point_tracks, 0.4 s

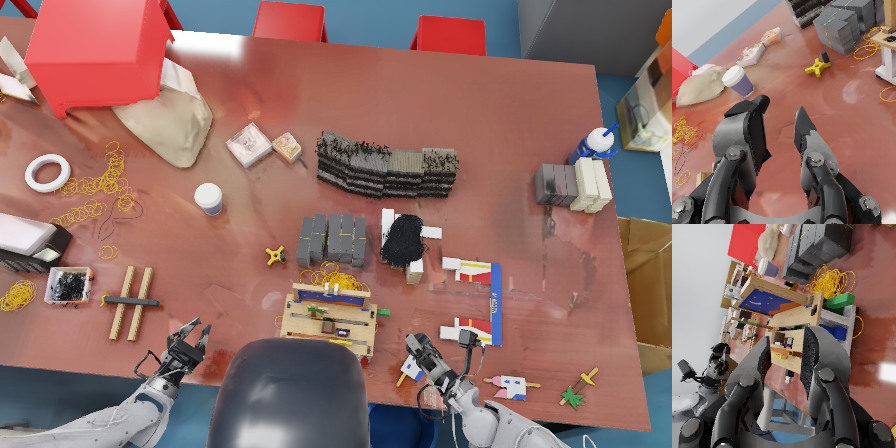R 178 270 1232, -56 -65 51, 46 27 85, 25. L -317 240 1242, 42 -76 49, 77 59 26, 19. Camera 1396, 1 -44 -90
0: (445.7, 379.9, 1.171)
1: (408.5, 338.0, 1.213)
2: (414.9, 339.6, 1.251)
10: (173.2, 370.9, 1.183)
11: (209.0, 329.7, 1.247)
12: (195.2, 320.8, 1.237)

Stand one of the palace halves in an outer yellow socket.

0: (453.9, 382.3, 1.174)
1: (414.6, 342.0, 1.217)
2: (423.3, 341.8, 1.256)
10: (173.2, 370.8, 1.184)
11: (209.1, 329.7, 1.247)
12: (195.1, 320.6, 1.237)
